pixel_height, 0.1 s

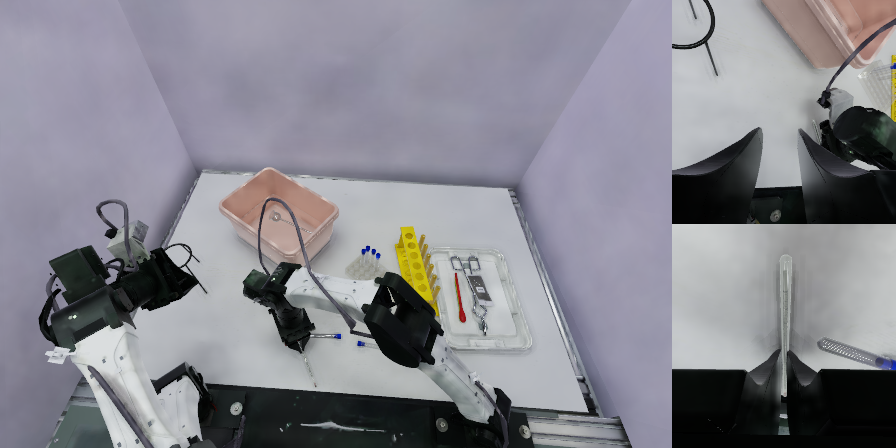R -84 823 285, 1 100 0, 91 -1 42, 5. L -307 607 339, 20 58 79, 90 -42 8, 33. Camera 835, 0 78 63, 100 0 0

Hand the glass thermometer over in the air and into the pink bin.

R296338049505500509495 L184282228500500500501
